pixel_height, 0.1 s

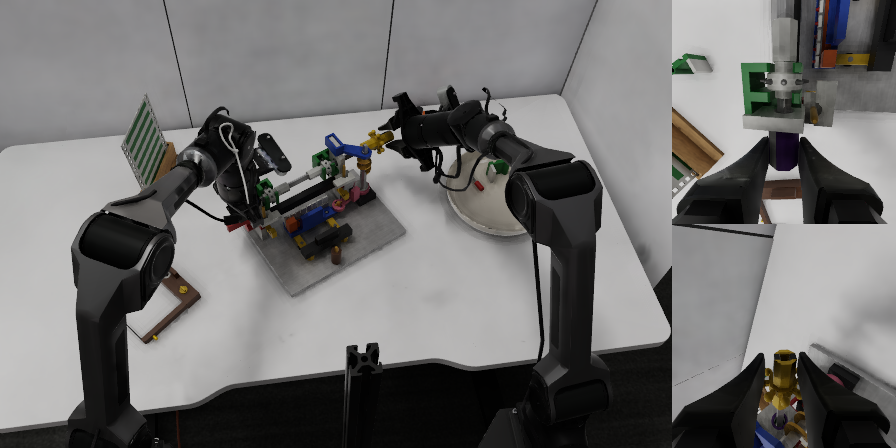R 104 924 840, -53 67 52, 39 74 -55, 29. L -160 925 671, -5 99 15, 54 15 -83, 24. Camera 1039, 0 82 57, 100 0 0

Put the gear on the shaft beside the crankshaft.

R391135115500500500506 L240209115500500500476
